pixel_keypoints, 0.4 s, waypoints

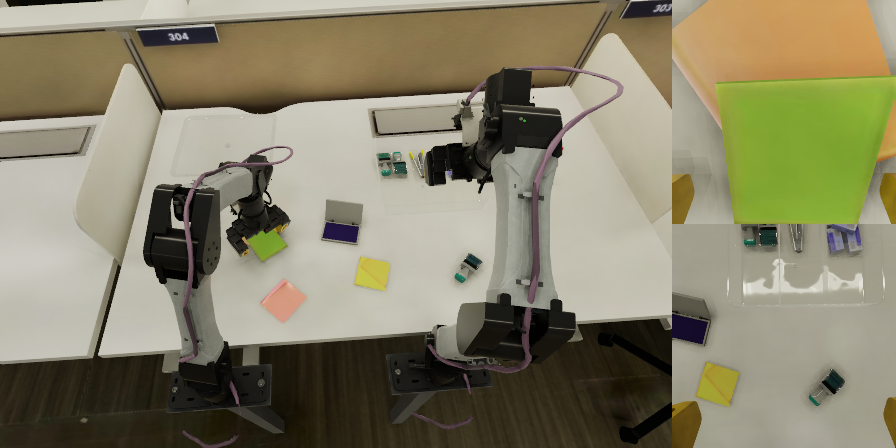R 233 -96 711, -1 7 100, 100 -8 2, 94. L -188 40 985, 1 57 82, 77 -53 36, 94. Camera 870, -2 -54 -84

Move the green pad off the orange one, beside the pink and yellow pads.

L420483510448504510408543510
